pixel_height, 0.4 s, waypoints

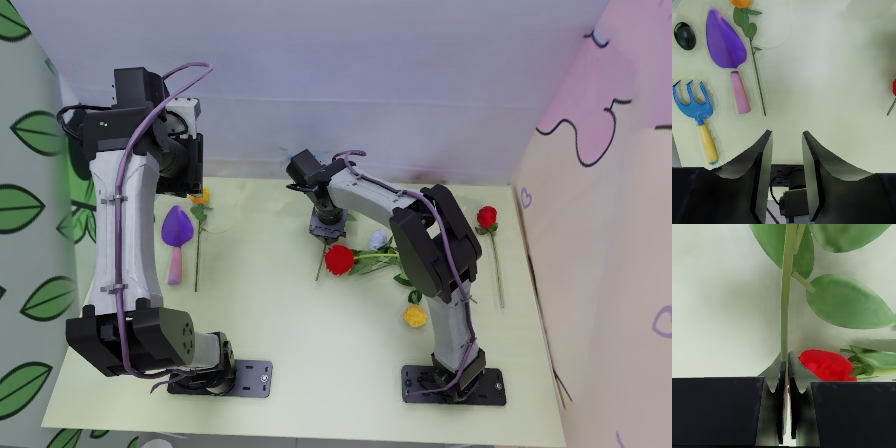R -14 832 463, 3 97 26, 98 2 -21, 2. L -256 601 434, 1 88 48, 100 0 -3, 26. Camera 870, 0 86 52, 100 0 0

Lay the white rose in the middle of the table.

R329242015502501498498 L191190269500500500501
